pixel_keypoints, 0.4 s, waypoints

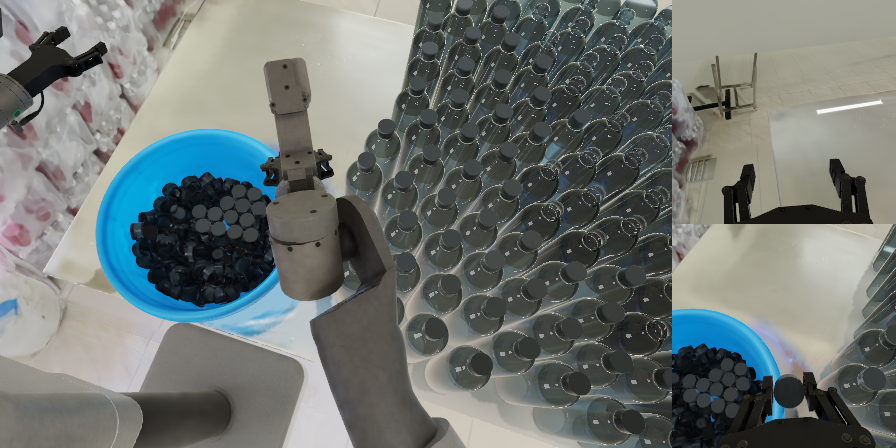R -55 -93 591, -12 -43 89, 98 -17 5, 29. L -435 -313 735, 42 -75 51, 90 40 -17, 72. Camera 799, -1 -36 -93

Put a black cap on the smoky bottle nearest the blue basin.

R591505478558443481583440477
